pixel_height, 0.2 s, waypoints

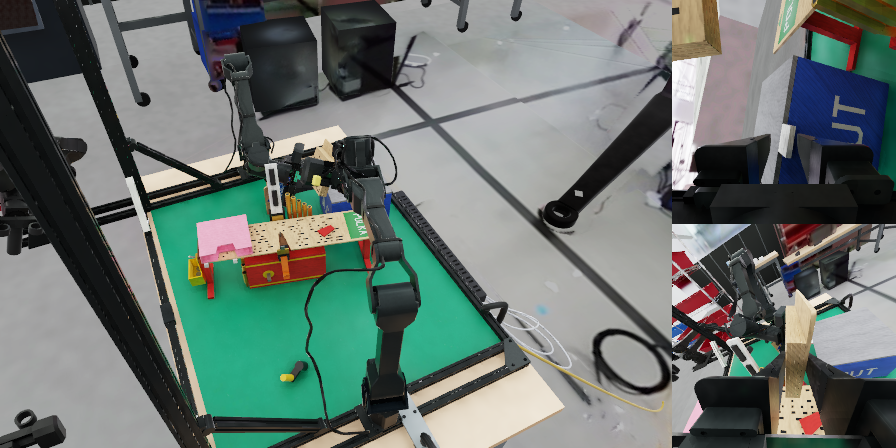R -18 756 917, -39 45 80, 89 39 21, 20. L -54 903 1053, 96 25 -9, -27 93 -23, 26. Camera 1052, 0 71 70, 100 0 0

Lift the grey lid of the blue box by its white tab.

R329173296500500500480 L319174178509504500495
